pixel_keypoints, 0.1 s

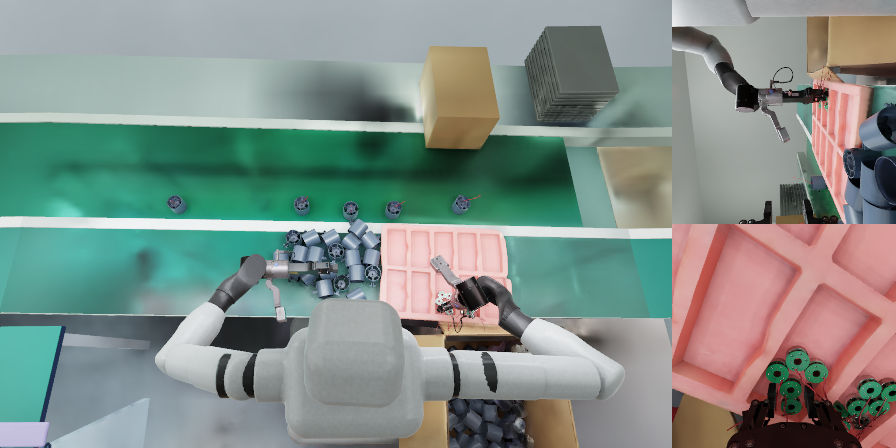R 368 271 1294, 0 32 95, 91 -40 13, 31. L -9 136 1194, 100 -1 0, 0 33 94, 35. Camera 1347, -1 -32 -95

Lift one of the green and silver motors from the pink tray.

R621615501605626502615618501 L458567500497569496497564504
